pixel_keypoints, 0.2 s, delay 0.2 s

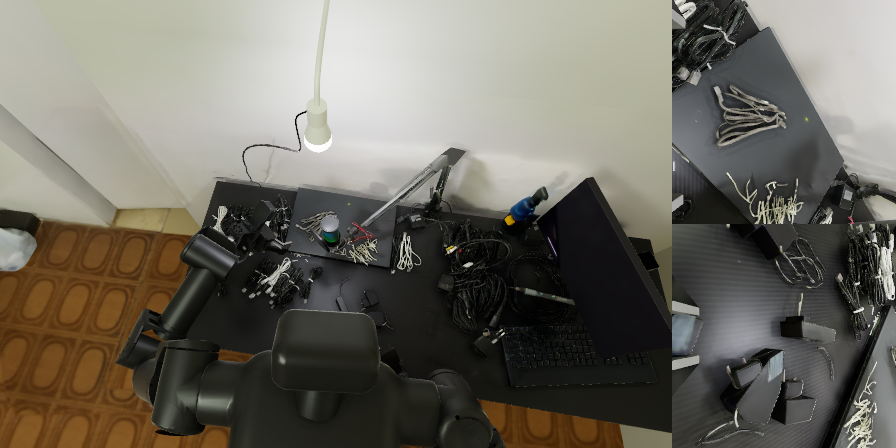R 112 384 1163, -38 -26 89, 85 -47 23, 31. L -167 21 1199, 53 -12 84, 64 71 -30, 107. Camera 1261, 2 -41 -91

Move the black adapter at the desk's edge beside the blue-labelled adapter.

R557729512527702509545683512 L419519500457530501435490499
